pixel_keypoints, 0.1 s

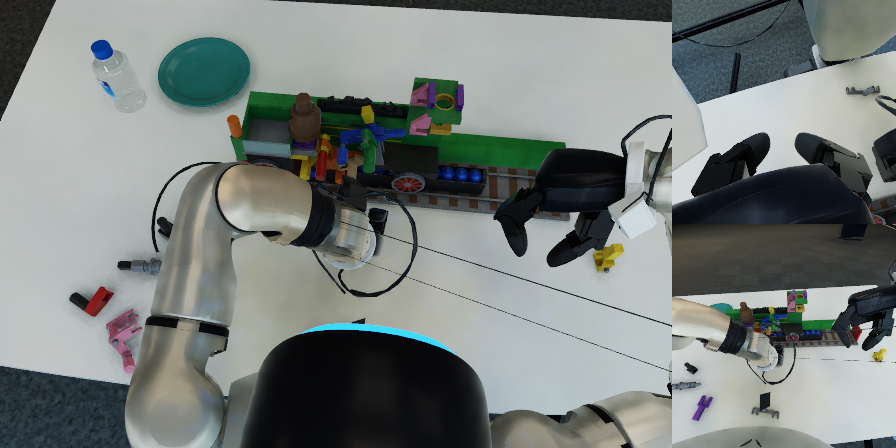R 222 30 536, -17 79 59, -95 -30 13, 25, tips -15 63 132, -15 95 129, -51 38 63. L 20 -58 711, 12 -89 44, -16 42 89, 12, tips 2 70 124, 4 89 130, 43 37 57. Camera 699, 0 -44 -90

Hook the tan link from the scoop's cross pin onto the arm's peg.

R749400500721551500676530501t500500500i500500500 L504550505512444498514433513i500500500
